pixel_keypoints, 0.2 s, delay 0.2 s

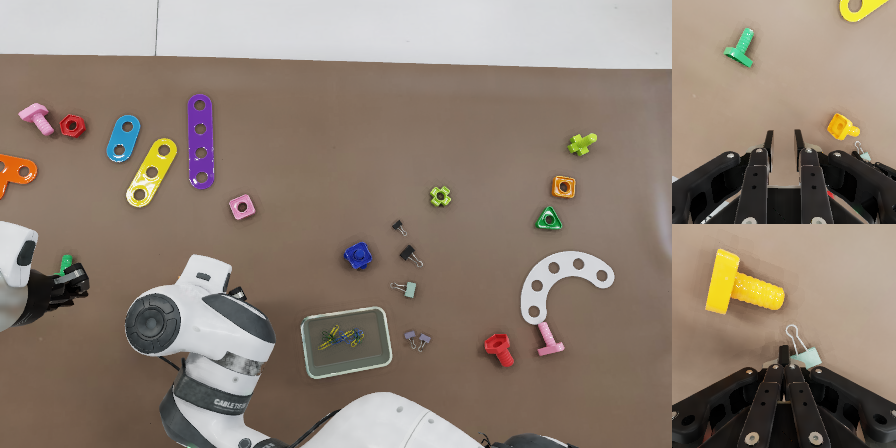R -221 164 843, -3 15 99, 88 -47 9, 0. L -409 111 676, -3 15 99, 85 -51 10, 22. Camera 883, 3 -15 -99

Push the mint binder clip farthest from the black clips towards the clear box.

R391615504400615504410611503 L186608500251597500228616500
